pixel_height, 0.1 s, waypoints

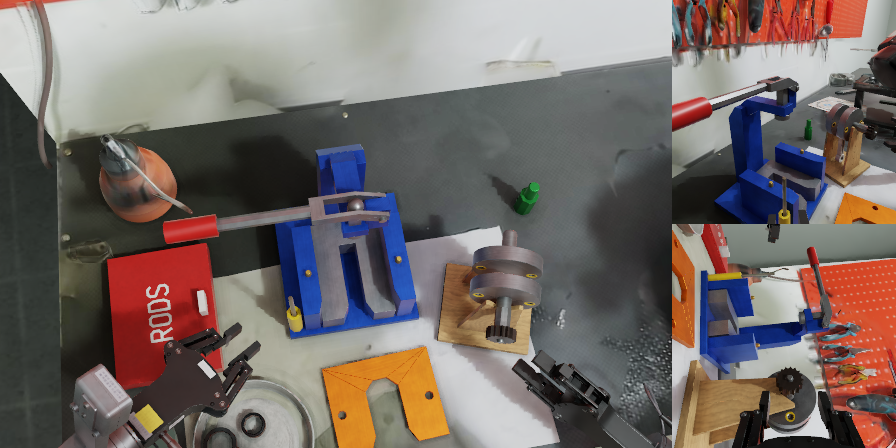R 212 797 147, -76 -14 64, 17 -99 -2, 45. L -100 776 169, 70 24 67, 69 -1 -72, 21. Camera 918, 0 93 36, 100 0 0

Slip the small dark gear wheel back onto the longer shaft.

done
